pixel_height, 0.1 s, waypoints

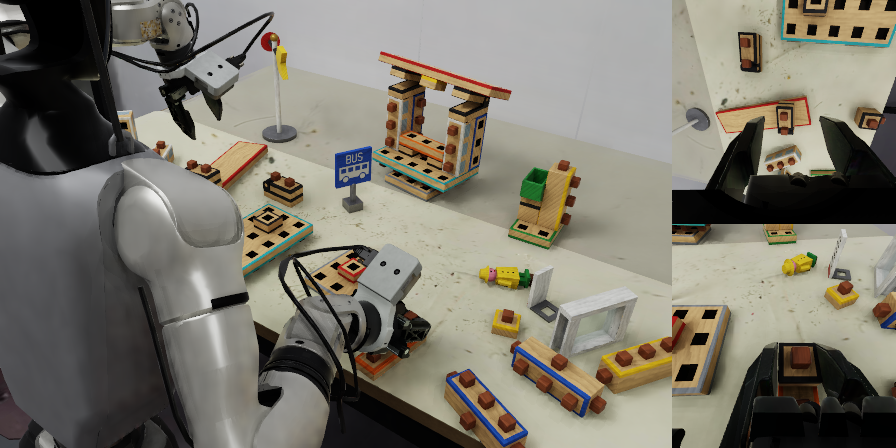R 96 513 558, 64 49 59, 68 -3 -73, 31. L -195 383 843, 21 97 12, -56 22 -80, 49. Camera 541, 0 55 83, 100 0 0

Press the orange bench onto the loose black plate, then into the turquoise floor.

R417320028500501500469 L204123159500499500501
